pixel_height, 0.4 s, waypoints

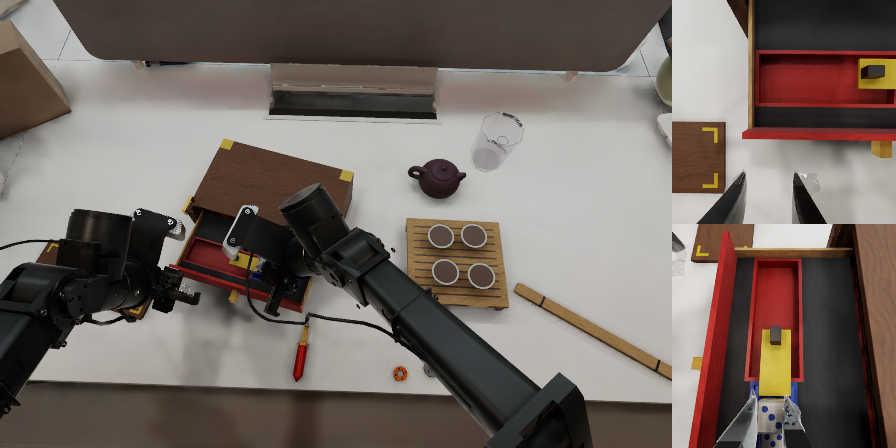R -111 648 246, -64 74 20, 29 0 96, 17. L -258 635 210, 11 92 37, 96 0 -29, 26. Camera 750, 0 90 44, 100 0 0

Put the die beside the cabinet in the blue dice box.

R266265091500500500483 L166281115500500500499
